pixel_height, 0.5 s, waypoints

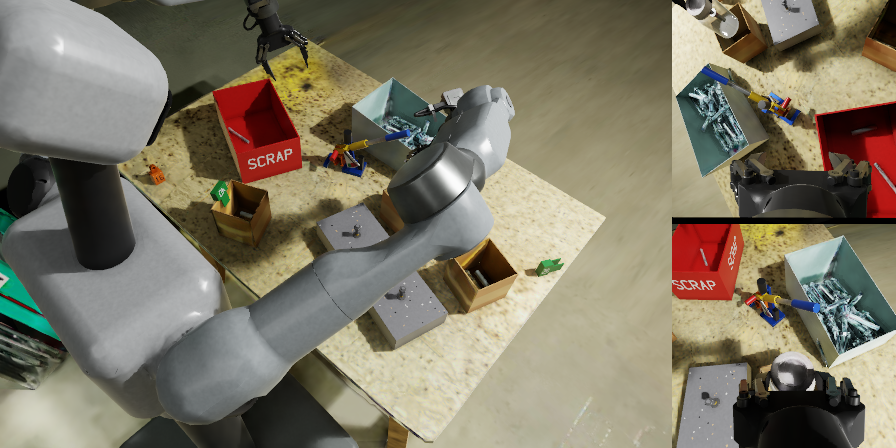R 198 823 822, -22 86 46, 91 1 42, 61. L -113 751 1070, 29 96 0, -94 28 -21, 88. Camera 1045, 0 79 61, 100 0 0

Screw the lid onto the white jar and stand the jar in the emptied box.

R416178168499500500460 L291073293500500500501
